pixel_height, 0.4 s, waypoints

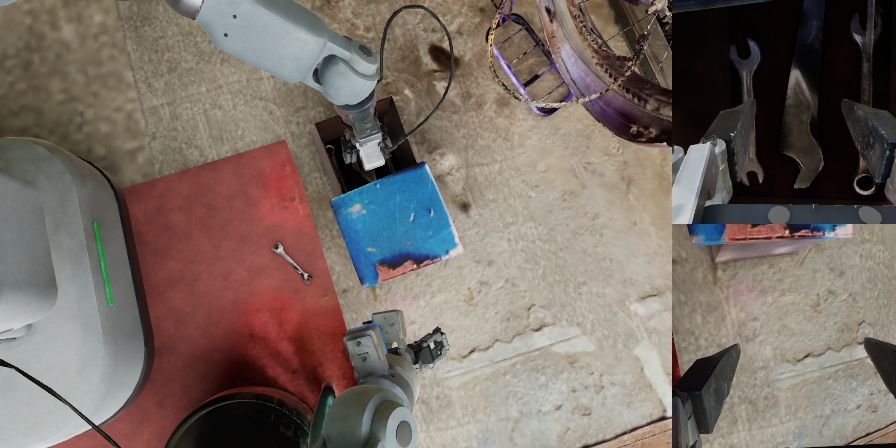R 131 827 -41, 33 89 30, 89 -40 22, 81. L 76 1015 312, 19 95 -23, -94 11 -33, 56. Camera 1110, 0 98 17, 100 0 0

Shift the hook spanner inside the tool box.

R415334283500500500501 L368166041501499501498
